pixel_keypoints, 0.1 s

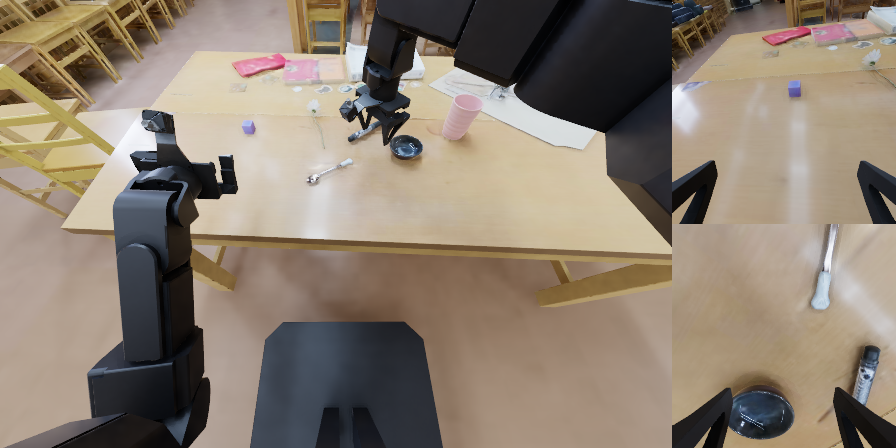R 97 -221 516, 1 51 86, -61 -68 41, 71. L -258 -127 413, -10 -65 75, 99 2 15, 99. Base. Camera 437, -1 -50 -87

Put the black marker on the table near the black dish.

R549283500552378503528352497 L339452500400405501334400500 B510503500
